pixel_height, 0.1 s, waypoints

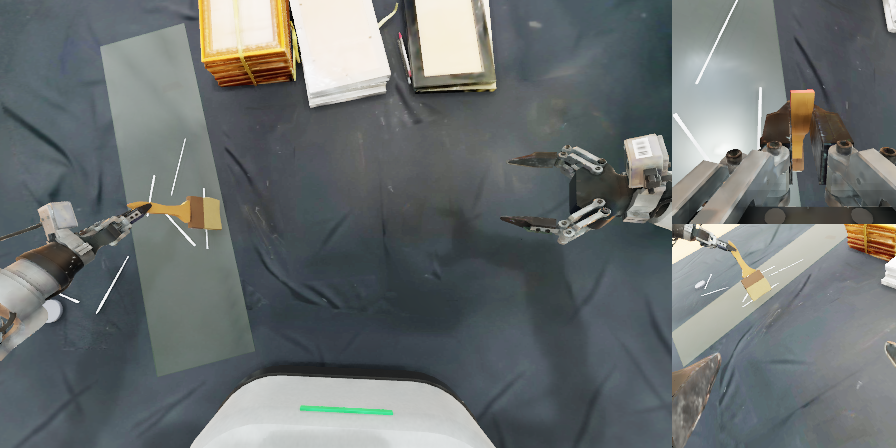R 233 393 97, -89 41 18, 32 31 89, 101. L -404 517 94, 25 71 65, 90 -42 12, 11. Camera 701, -4 99 11, 100 4 0

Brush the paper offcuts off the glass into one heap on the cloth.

R504189308499500500499 L154210159500505500489
